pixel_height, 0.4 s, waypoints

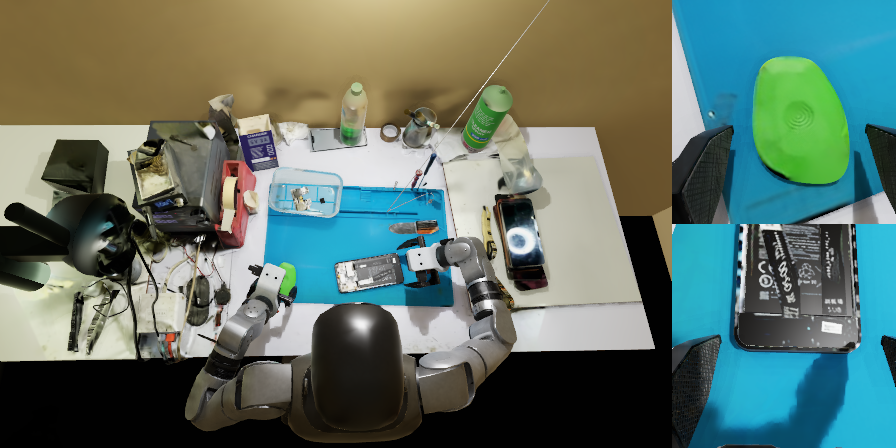R 181 990 246, -67 74 -1, -17 -14 98, 82. L -114 989 208, 25 75 61, 93 -1 -37, 68. Camera 1021, 1 94 34, 100 -2 0

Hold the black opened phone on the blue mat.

R400270016499499499500 L283280020500500499499
